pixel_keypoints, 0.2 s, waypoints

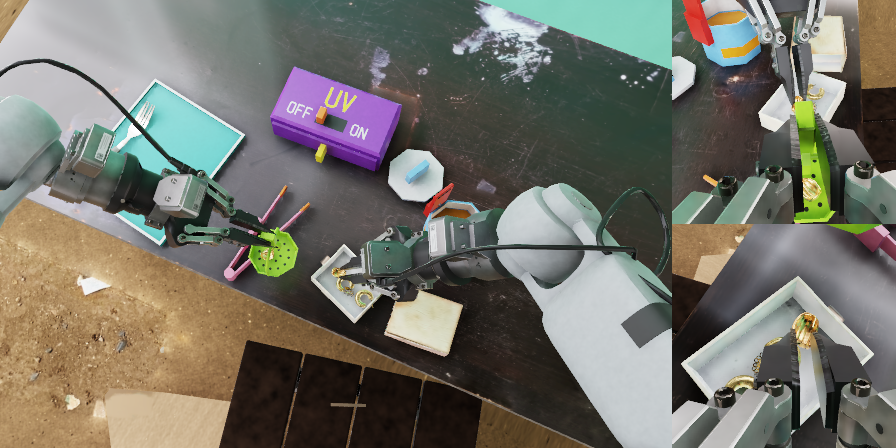R 14 66 842, -65 17 74, -5 -98 17, 12. L -85 18 769, 82 34 45, -22 93 -30, 9. Camera 863, 0 -29 -96

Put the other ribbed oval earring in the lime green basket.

R548544453487574465489546465 L340469500429532502433509498
